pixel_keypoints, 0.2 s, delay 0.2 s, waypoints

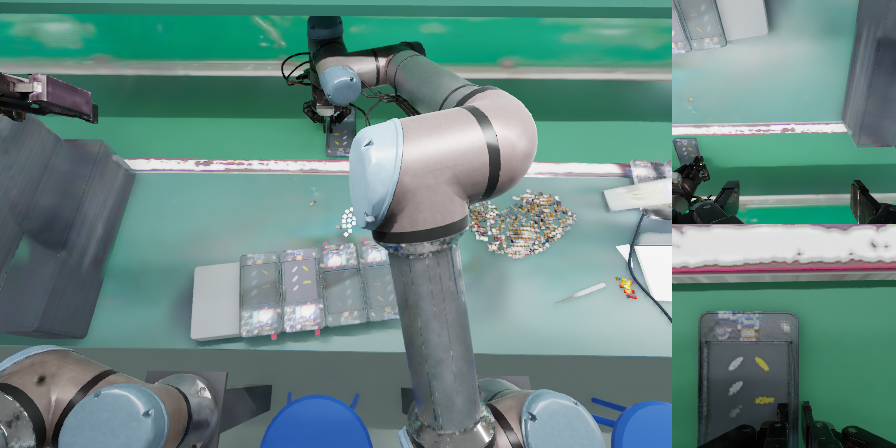R -24 -280 976, 0 43 90, -100 -4 1, 13. L -356 -143 433, 0 -6 100, -100 -4 0, 88. Camera 764, 0 -42 -91

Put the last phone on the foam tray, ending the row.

R491310500495357500488357500
